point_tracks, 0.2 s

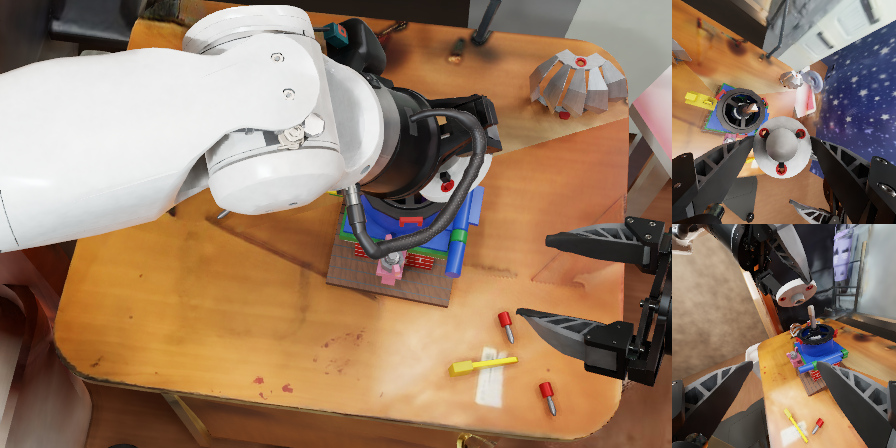R 175 50 767, -89 -17 42, 41 -69 60, 81. L 87 -50 741, 53 3 85, 83 -25 -50, 68. Camera 924, 0 -39 -92
0: (707.2, 317.0, 0.717)
1: (533.5, 332.8, 0.737)
2: (567.8, 242.0, 0.797)
10: (370.8, 144.7, 0.639)
11: (497.3, 143.8, 0.719)
12: (398.4, 176.0, 0.763)

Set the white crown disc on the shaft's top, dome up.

0: (707.2, 317.0, 0.717)
1: (533.4, 332.9, 0.736)
2: (567.9, 241.6, 0.797)
10: (380.0, 133.5, 0.634)
11: (489.0, 135.0, 0.724)
12: (398.0, 159.3, 0.759)
